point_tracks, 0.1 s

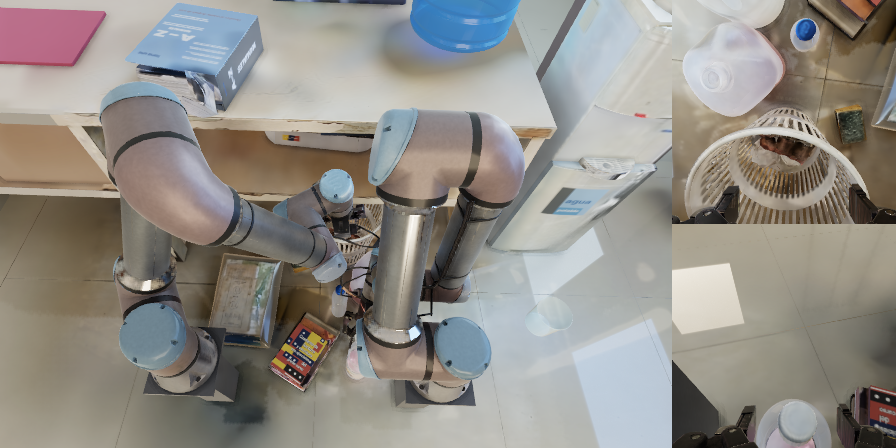R 75 351 1066, -18 92 35, -96 -24 13, 67. L 12 -10 1149, 4 25 97, -99 11 1, 87. Camera 1362, 2 -53 -85
0: (371.8, 312.6, 1.024)
1: (377.7, 352.6, 1.060)
2: (347.9, 344.0, 1.071)
10: (338.9, 209.5, 1.032)
11: (322.6, 222.7, 1.149)
12: (357.6, 218.7, 1.148)

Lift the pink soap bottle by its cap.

0: (371.8, 312.7, 1.024)
1: (376.9, 352.4, 1.060)
2: (348.6, 344.3, 1.071)
10: (339.0, 209.5, 1.032)
11: (322.6, 222.7, 1.149)
12: (357.7, 218.7, 1.148)
